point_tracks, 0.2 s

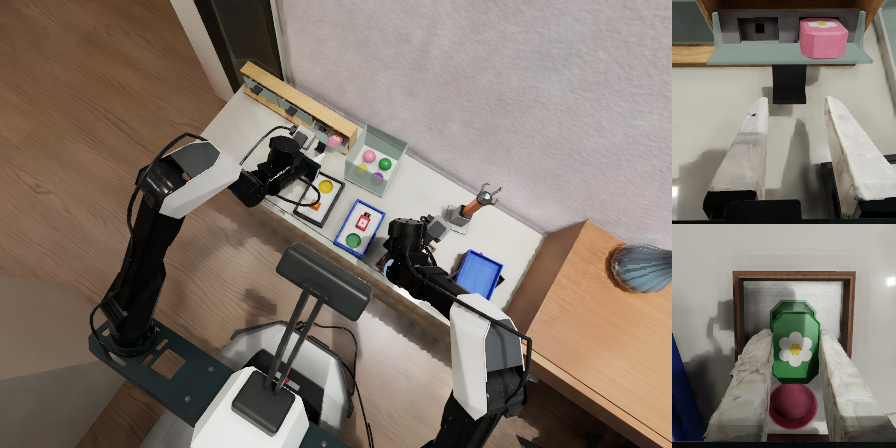R 191 62 847, 35 -15 92, 73 67 -16, 30. L -55 -186 905, 46 -50 73, 83 54 -16, 36. Camera 888, 0 -25 -97
0: (405.8, 261.6, 0.736)
1: (406.1, 242.4, 0.851)
2: (421.5, 256.1, 0.843)
10: (289.1, 170.8, 0.817)
11: (323.8, 158.5, 0.901)
12: (306.2, 147.6, 0.909)

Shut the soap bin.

0: (405.5, 261.6, 0.742)
1: (408.1, 244.1, 0.856)
2: (419.9, 254.7, 0.849)
10: (289.0, 169.9, 0.820)
11: (323.2, 157.7, 0.904)
12: (305.8, 146.7, 0.912)
